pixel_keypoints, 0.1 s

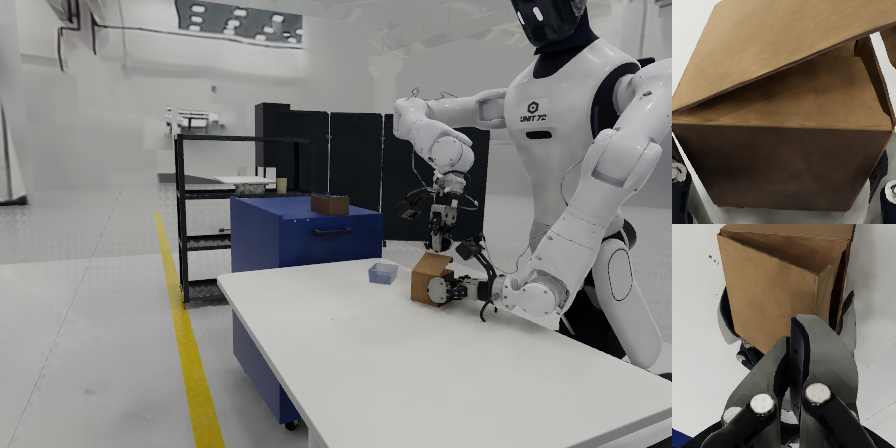R 260 63 1124, -17 99 -1, 65 11 75, 0. L 259 153 1111, -76 -1 65, 64 -12 76, 92. Camera 377, 1 -99 -16

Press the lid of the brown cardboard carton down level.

R608470496598539496602539496 L648598500611584495592597505
